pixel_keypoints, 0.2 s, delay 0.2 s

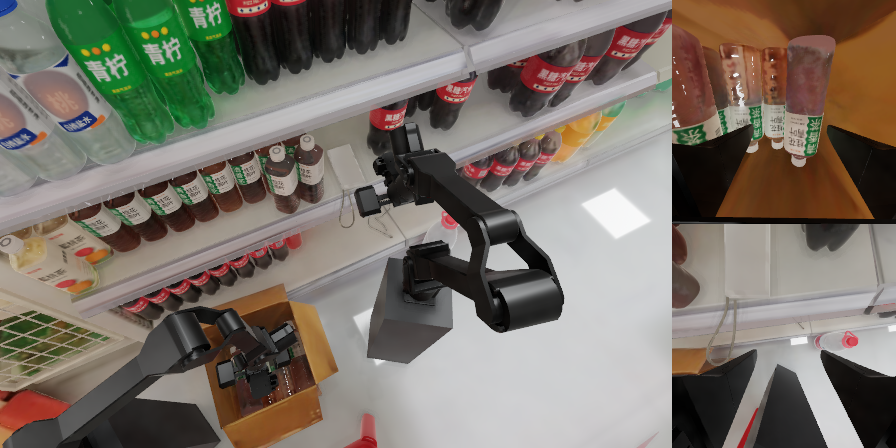R 127 -57 787, -12 12 99, 95 -26 14, 74. L -229 405 929, -21 54 81, -91 19 -37, 86. Camera 1083, -1 -50 -86

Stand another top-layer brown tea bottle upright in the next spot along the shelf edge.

R570447500536472501570458499 L419705500395731494436710502
